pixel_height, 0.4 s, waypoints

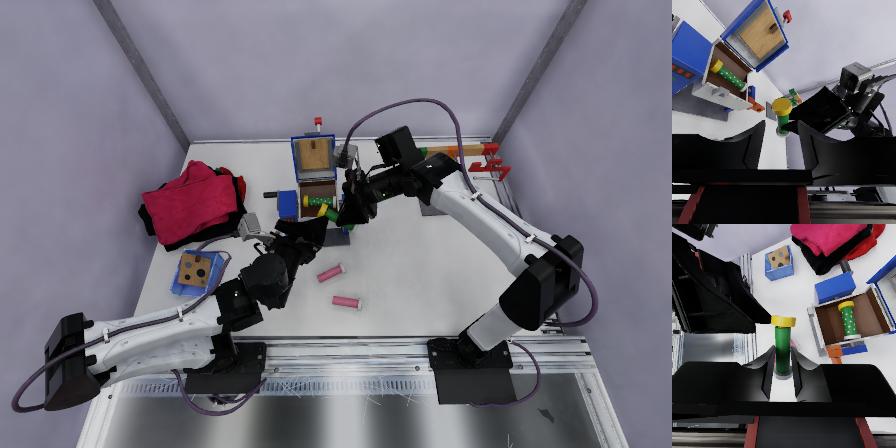R 0 602 377, -86 50 -4, 12 30 95, 22. L -53 588 346, 24 6 97, 44 -89 -5, 52. Camera 860, -1 86 51, 100 2 0

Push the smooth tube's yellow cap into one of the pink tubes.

R341217256500500499478 L316225272500500500501
